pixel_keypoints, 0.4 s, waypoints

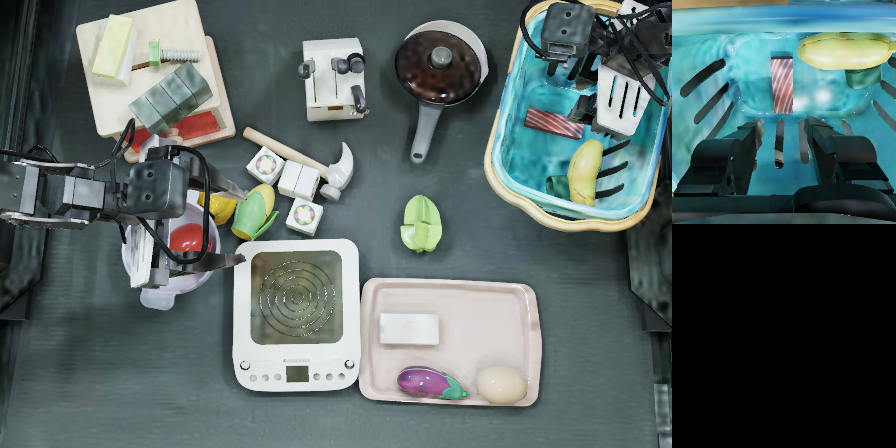R 294 -150 813, -24 14 96, -29 93 -21, 35. L -109 3 726, 84 14 52, 1 -97 25, 61. Camera 851, -1 -23 -97

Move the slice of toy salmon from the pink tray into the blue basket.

R839213404767252419757310418 L290479500402451500399558500
